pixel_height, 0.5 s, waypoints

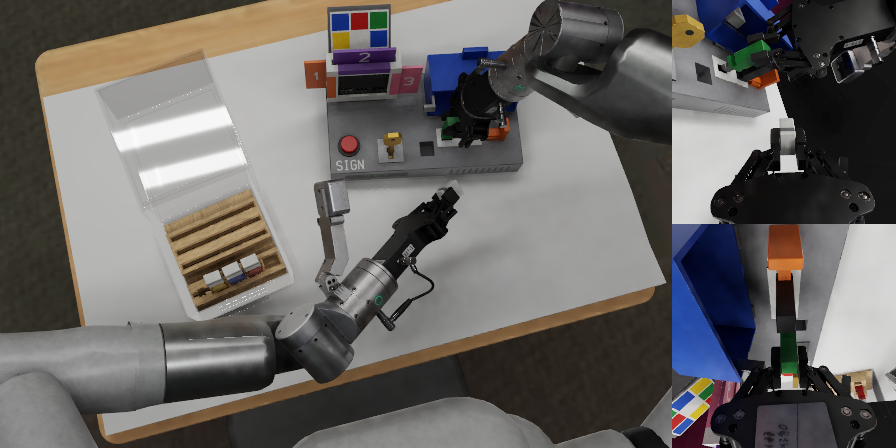R 157 959 384, -35 94 -2, 6 0 -100, 14. L 139 945 274, 63 19 75, 47 -87 -17, 13. Camera 1058, 0 97 25, 100 0 0

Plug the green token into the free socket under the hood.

R453122093500500499486 L444199113500500500487
